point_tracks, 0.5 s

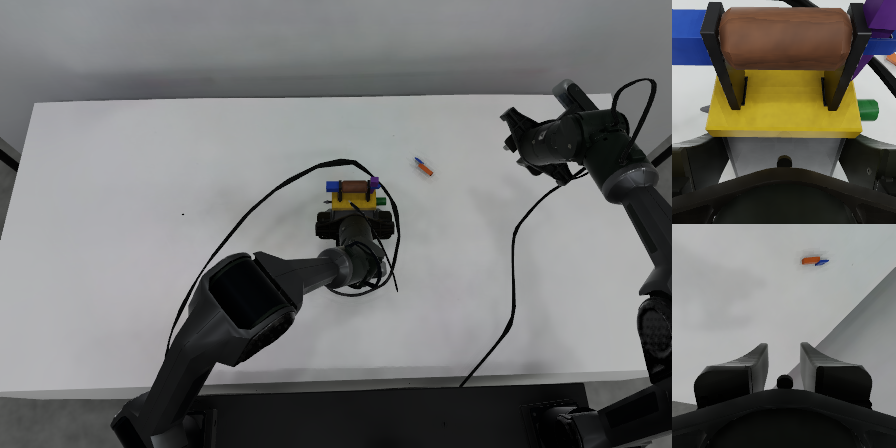R 307 -123 812, -4 -6 100, -67 -73 -7, 26. L 35 -16 955, 1 -36 93, 100 -2 -1, 86. Camera 954, -2 -38 -93
0: (553.3, 143.0, 0.692)
1: (527.1, 161.1, 0.813)
2: (509.5, 140.8, 0.810)
10: (355.6, 239.6, 0.843)
11: (380.4, 215.3, 0.954)
12: (327.0, 216.3, 0.955)

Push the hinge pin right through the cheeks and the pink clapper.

0: (553.4, 143.1, 0.692)
1: (527.2, 161.2, 0.813)
2: (509.5, 140.9, 0.810)
10: (356.1, 237.2, 0.837)
11: (370.7, 212.3, 0.948)
12: (337.2, 213.0, 0.949)
